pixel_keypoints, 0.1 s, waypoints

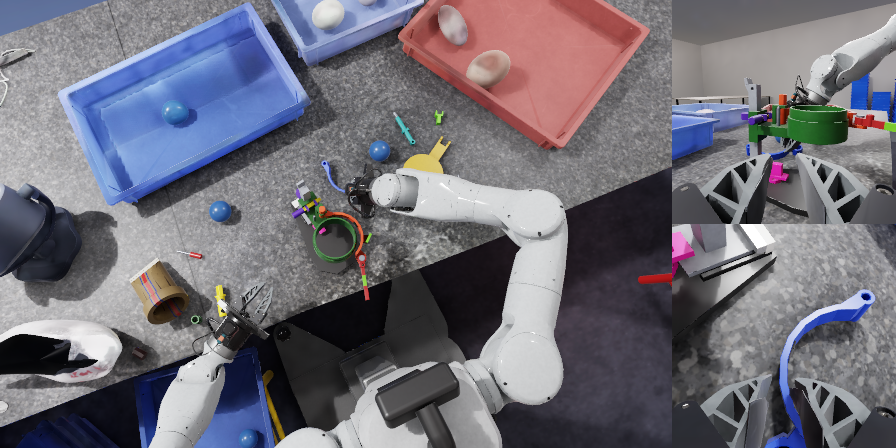R 51 -94 1278, -45 -6 89, 8 -100 -3, 20. L -175 162 1090, 59 -80 14, 81 57 -14, 17. Camera 1257, 0 -24 -97

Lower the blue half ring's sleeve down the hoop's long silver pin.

R536453512514460511515445511 L401656500437604499424589500
